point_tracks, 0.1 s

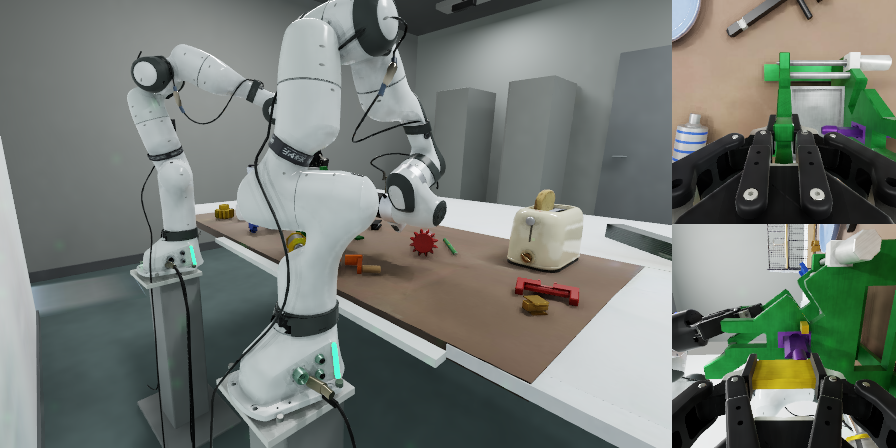R 45 -78 1135, -64 -16 75, -1 98 20, 51. L -63 -159 1269, 18 91 38, 66 17 -73, 17. Camera 327, 0 -98 -22
0: (376.0, 204.7, 1.045)
1: (349.7, 189.7, 1.128)
2: (349.4, 211.0, 1.142)
10: (312.0, 148.7, 1.224)
11: (322.0, 181.3, 1.255)
12: (315.7, 180.5, 1.283)

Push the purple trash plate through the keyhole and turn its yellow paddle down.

0: (373.0, 203.9, 1.056)
1: (347.0, 195.3, 1.143)
2: (346.8, 204.6, 1.149)
10: (311.9, 156.0, 1.223)
11: (319.3, 188.6, 1.258)
12: (316.0, 188.1, 1.273)
